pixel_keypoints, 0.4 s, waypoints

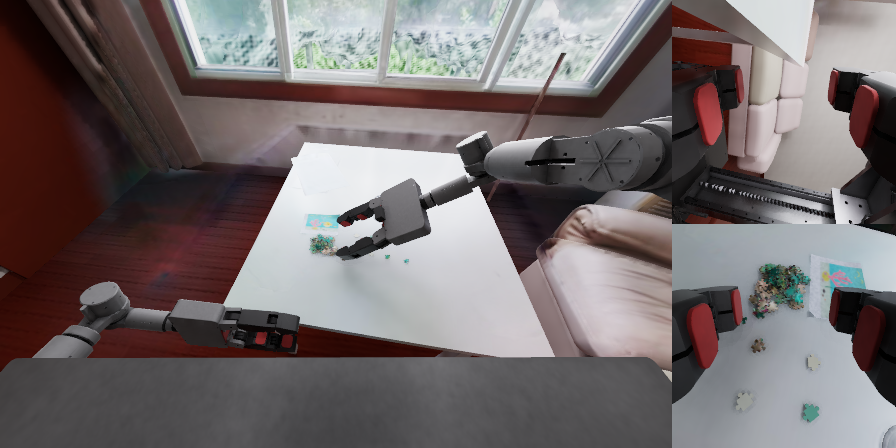R 24 46 789, -75 36 56, 2 -83 56, 106. L -118 300 618, 99 14 8, 16 -68 -71, 106. Base. Camera 665, 0 -67 -75

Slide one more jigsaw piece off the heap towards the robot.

R535504511506546511506499511 L412657500457652500456675500 B500500500
